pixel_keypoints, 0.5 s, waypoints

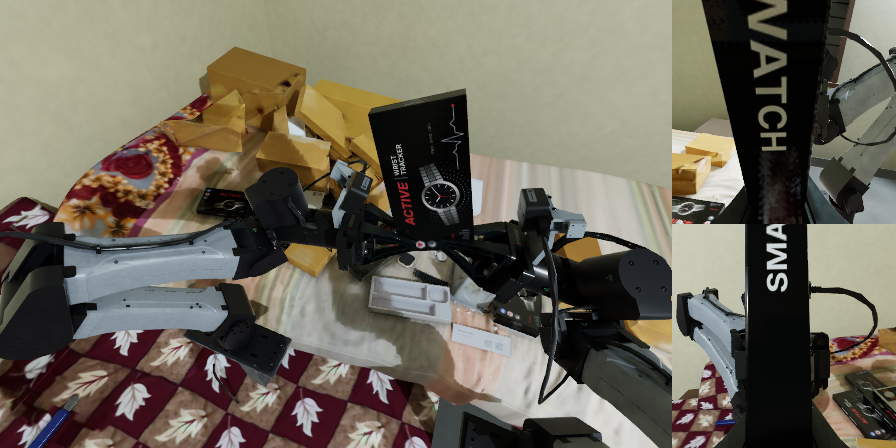R 153 21 419, -94 -34 7, 28 -63 73, 19. L 100 21 439, 96 12 -26, -27 63 -73, 19. Camera 755, 1 -64 -77

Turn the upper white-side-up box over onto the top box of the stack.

R698572533615527563612523538 L494520504574533536574528514
